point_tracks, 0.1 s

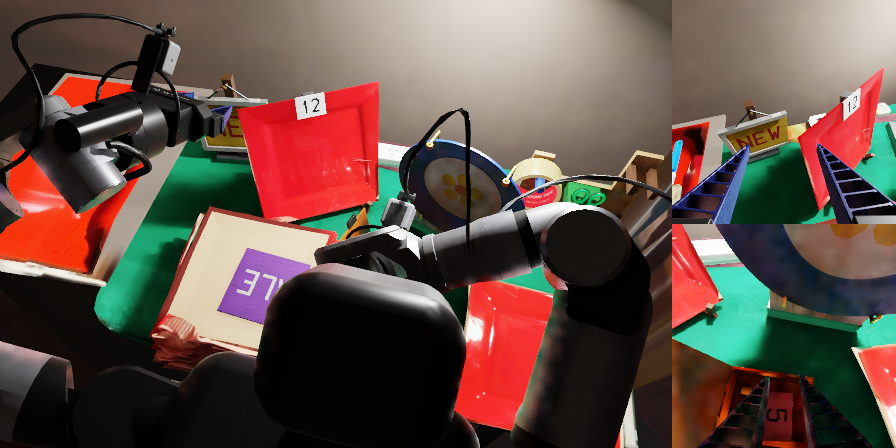R 118 58 885, 36 -14 92, 91 29 -31, 32. L -200 -193 800, 37 -44 82, 91 34 -23, 69. Camera 843, 0 -56 -83
0: (385.5, 273.0, 0.774)
1: (389.8, 253.0, 0.893)
2: (418.2, 262.3, 0.877)
10: (159.4, 123.1, 0.702)
11: (233.6, 109.7, 0.790)
12: (185.2, 93.8, 0.810)

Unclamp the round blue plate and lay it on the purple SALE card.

0: (393.5, 260.9, 0.770)
1: (394.4, 244.0, 0.890)
2: (422.8, 250.5, 0.875)
10: (159.4, 123.0, 0.702)
11: (233.9, 109.8, 0.790)
12: (184.9, 93.7, 0.810)
